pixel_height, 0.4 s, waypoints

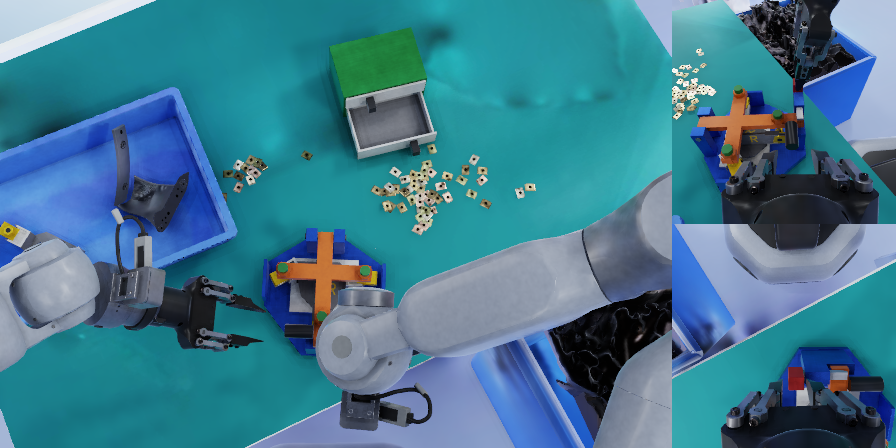R 36 1149 178, 1 99 17, -100 0 4, 27. L -106 1134 197, 71 70 -4, -5 0 -100, 39. Camera 1254, 0 96 29, 100 0 0

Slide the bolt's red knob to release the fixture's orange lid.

R362342105500500500501 L245322136500500500501
